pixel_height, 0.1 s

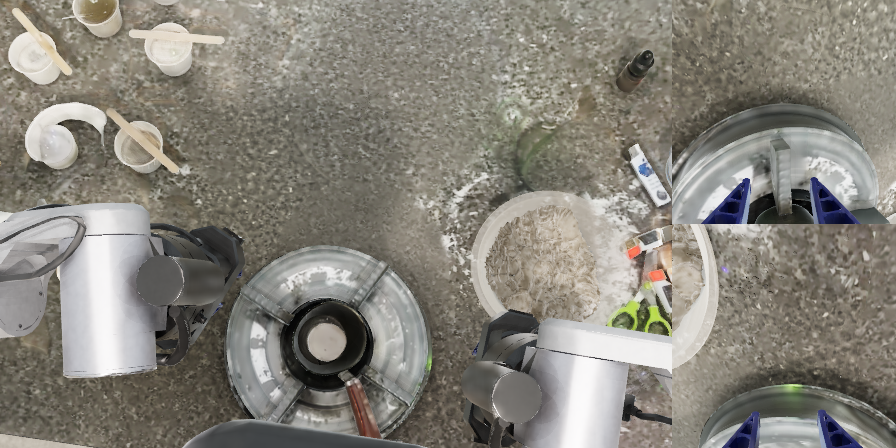R 144 931 87, -2 99 17, -22 16 -96, 33. L -114 911 170, 14 97 21, 54 -25 80, 36. Camera 1048, 0 97 25, 100 0 0

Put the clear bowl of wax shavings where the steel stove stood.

R535363109513472498504 L196262163501499500509
